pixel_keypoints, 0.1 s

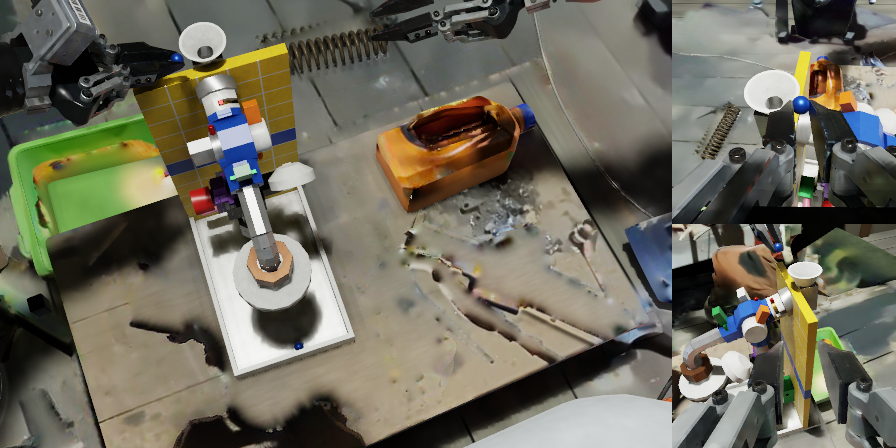R 43 -184 721, -91 21 37, -6 -92 38, 24. L -151 -149 718, 73 -23 64, 51 81 -29, 11. Camera 984, 0 -38 -92

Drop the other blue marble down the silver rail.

R674142499 L223263518352248513342224509
